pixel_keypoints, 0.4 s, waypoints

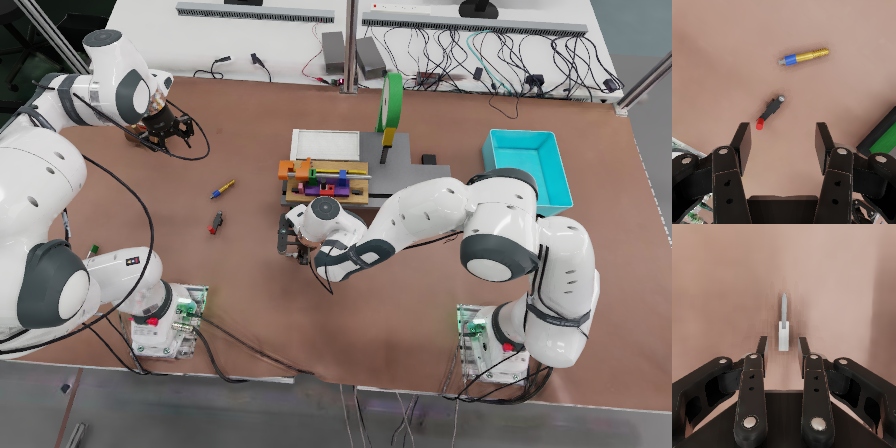R -118 95 1129, -26 39 88, 1 -91 41, 30. L -450 -216 962, 0 40 92, 85 -48 21, 52. Camera 1113, 1 -41 -91

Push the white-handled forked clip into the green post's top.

R470528521464554521465538517 L324345500355381499333395501
